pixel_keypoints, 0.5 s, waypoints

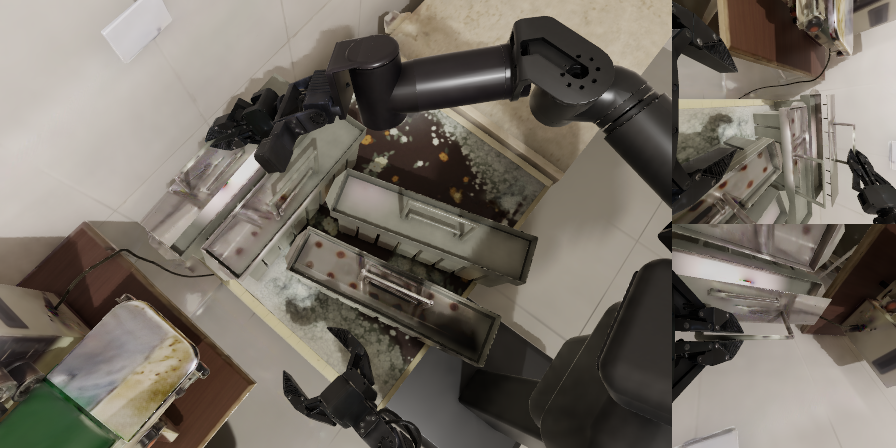R -227 -162 817, -84 14 52, -50 -59 -64, 8. L -58 227 803, -58 -42 70, 71 -67 19, 103. Camera 1065, 0 -27 -96

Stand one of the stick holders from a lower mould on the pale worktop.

R520274520470298521466283532
